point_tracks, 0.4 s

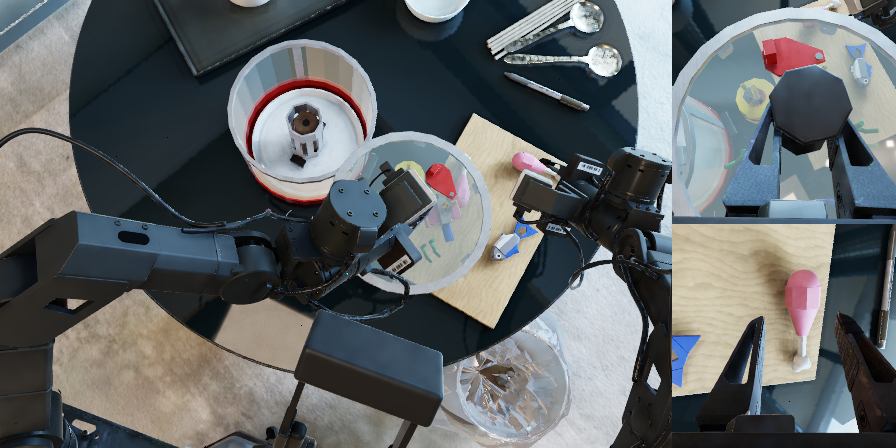R 306 -71 911, -27 -45 85, 34 -87 -35, 42. L 94 -22 734, 64 -37 67, 59 80 -12, 26. Camera 960, 0 -16 -99
0: (591.3, 211.3, 0.808)
1: (531.7, 195.1, 0.922)
2: (550.6, 157.8, 0.900)
10: (351.2, 245.4, 0.654)
11: (425.4, 221.0, 0.731)
12: (402.5, 190.7, 0.736)

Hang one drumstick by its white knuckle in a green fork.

0: (595.6, 207.6, 0.813)
1: (536.6, 192.4, 0.927)
2: (555.3, 154.4, 0.904)
10: (357.6, 244.1, 0.649)
11: (424.0, 206.5, 0.727)
12: (413.1, 193.7, 0.729)
